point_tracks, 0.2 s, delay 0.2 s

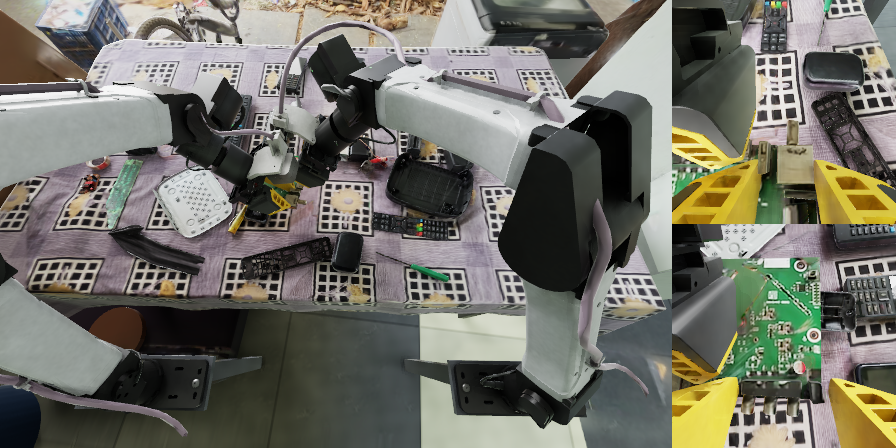R -64 -121 543, -58 27 77, 14 -90 42, 61. L -94 -53 517, 68 41 61, -15 89 -43, 33. Camera 542, 0 -42 -91
0: (339.4, 130.7, 0.450)
1: (299.5, 179.6, 0.526)
2: (307.3, 146.9, 0.559)
10: (227.5, 161.0, 0.444)
11: (283.1, 207.8, 0.505)
12: (289.4, 184.0, 0.528)

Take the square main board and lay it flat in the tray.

0: (357.1, 121.5, 0.425)
1: (312.6, 173.1, 0.502)
2: (321.8, 139.8, 0.536)
10: (227.4, 160.2, 0.444)
11: (285.2, 199.2, 0.512)
12: (287.6, 190.2, 0.521)
